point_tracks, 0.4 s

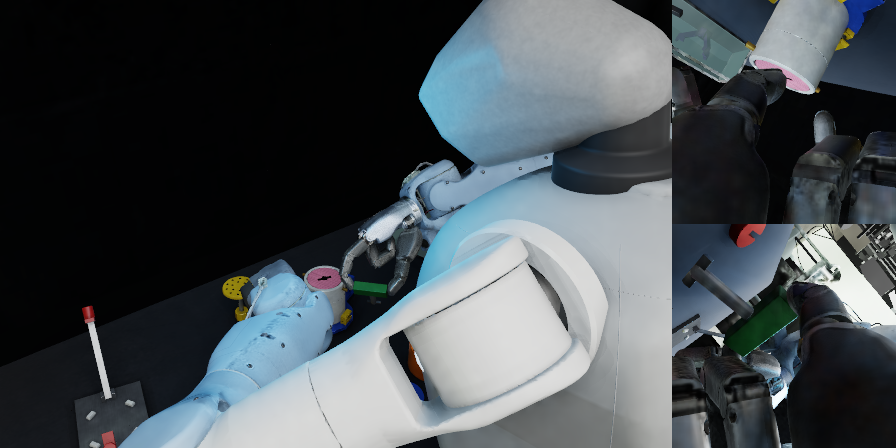R 61 104 1027, -15 96 -24, 97 10 -24, 54, tips -59 -61 200, -57 -126 201, -27 -76 98, -7 -80 92, 11 -87 83. L -58 117 1048, 29 36 88, -81 -40 43, 34, tips -49 75 197, -49 119 198, -22 76 100, -3 78 94, 16 85 83. Camera 797, 0 -84 -55
0: (382.6, 217.6, 1.055)
1: (351.3, 284.1, 1.036)
2: (394.8, 289.4, 1.018)
3: (-0.059, -0.061, 0.200)
4: (-0.057, -0.126, 0.201)
5: (-0.027, -0.076, 0.098)
6: (-0.007, -0.080, 0.092)
7: (0.011, -0.087, 0.083)
10: (274.9, 272.0, 0.942)
11: (289.5, 285.7, 1.059)
12: (314.3, 300.0, 1.036)
13: (-0.049, 0.075, 0.197)
14: (-0.049, 0.119, 0.198)
15: (-0.022, 0.076, 0.100)
16: (-0.003, 0.078, 0.094)
17: (0.016, 0.085, 0.083)

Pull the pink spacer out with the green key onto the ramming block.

0: (382.6, 217.7, 1.056)
1: (355.9, 284.7, 1.034)
2: (390.1, 288.9, 1.020)
10: (272.3, 231.0, 0.905)
11: (289.1, 250.2, 1.023)
12: (309.3, 269.7, 0.998)
14: (-0.048, 0.118, 0.198)
